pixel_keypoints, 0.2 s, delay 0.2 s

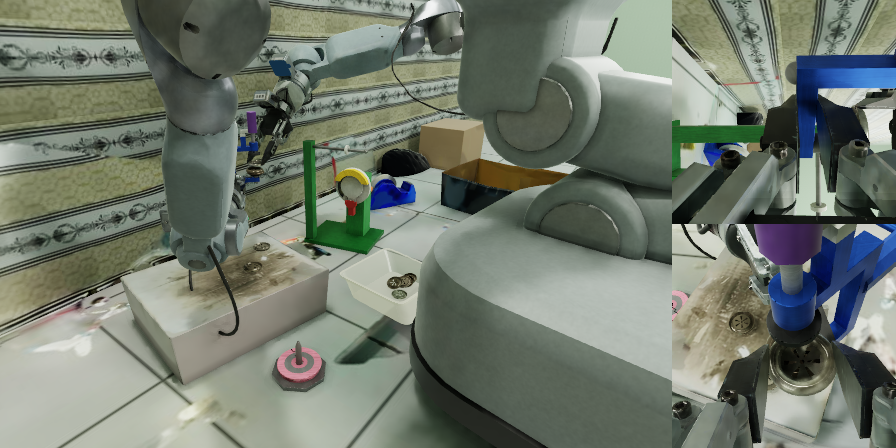R -177 -143 889, -32 87 -38, -90 -17 39, 36. L -207 -97 885, -1 -40 92, 1 -92 -40, 10. Camera 518, 0 -92 -40

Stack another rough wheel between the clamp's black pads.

R441347494429411495412408490 L395462500407428502408442498
